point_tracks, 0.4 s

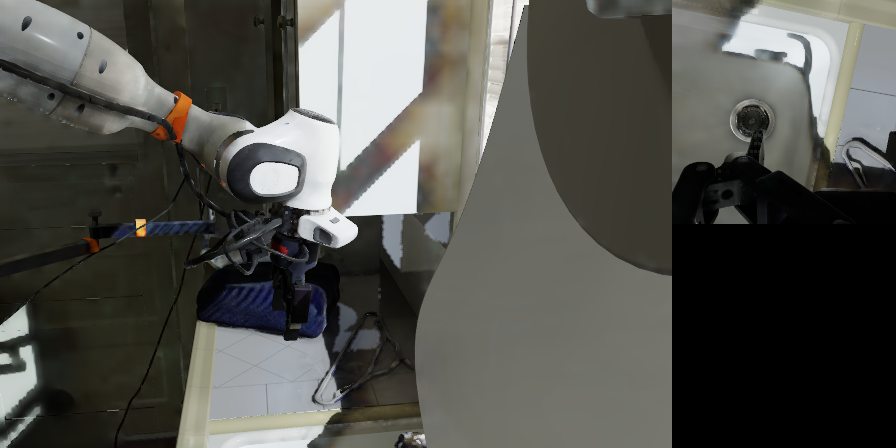R -85 163 963, -16 92 35, -30 -38 88, 88. Camera 693, 0 -95 -30
0: (293.5, 257.8, 0.921)
1: (291.5, 343.4, 0.915)
2: (276.8, 308.1, 1.010)

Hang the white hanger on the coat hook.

0: (301.5, 262.9, 0.952)
1: (306.1, 343.7, 0.955)
2: (285.5, 311.9, 1.039)
